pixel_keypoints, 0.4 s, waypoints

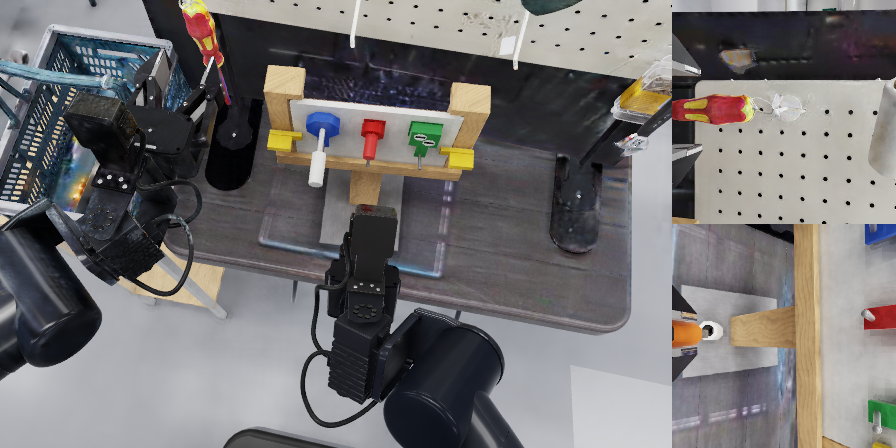R 37 35 734, 7 -46 89, 99 11 -2, 20. L -163 -172 612, 20 -90 38, 98 18 -9, 51. Camera 857, 0 -33 -94

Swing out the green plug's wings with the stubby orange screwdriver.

R522591539515528539535530540 L318407500382275500325262500
